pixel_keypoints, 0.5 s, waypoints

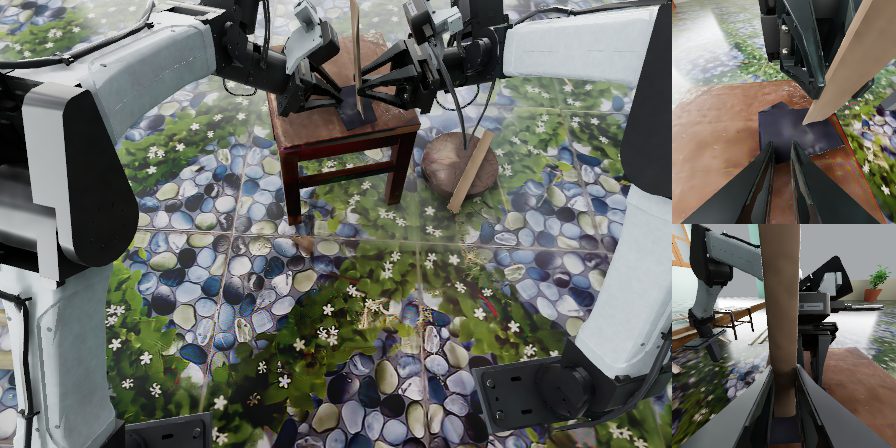R 42 -204 485, -98 19 -6, -20 -90 40, 24. L -4 -211 544, 84 9 53, 15 91 -40, 20. Camera 677, 2 -40 -92

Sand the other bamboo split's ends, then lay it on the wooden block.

R640267455558286469555276461 L429284529498337530493309536
